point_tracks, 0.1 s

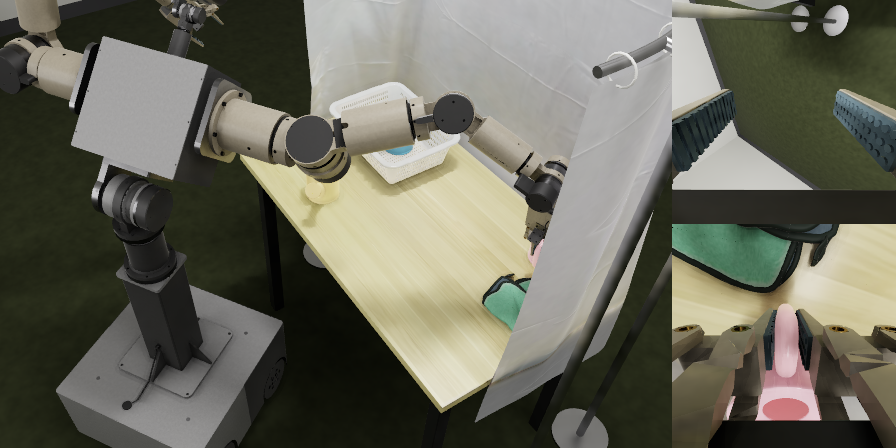R 501 69 1688, 10 60 79, -74 -48 46, 15. L -358 -549 1967, 41 20 89, -70 70 17, 75. Base. Camera 1349, 0 -69 -72
0: (545.5, 222.7, 1.593)
1: (544.8, 255.7, 1.680)
2: (532.3, 248.6, 1.696)
10: (186.3, 13.6, 1.860)
11: (200.6, 45.7, 1.975)
12: (222.7, 21.1, 1.959)
base: (0.000, 0.000, 0.000)

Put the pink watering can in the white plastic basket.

0: (546.9, 217.4, 1.580)
1: (543.4, 249.4, 1.670)
2: (536.2, 245.4, 1.679)
10: (186.2, 13.6, 1.860)
11: (200.5, 45.8, 1.975)
12: (222.6, 21.1, 1.959)
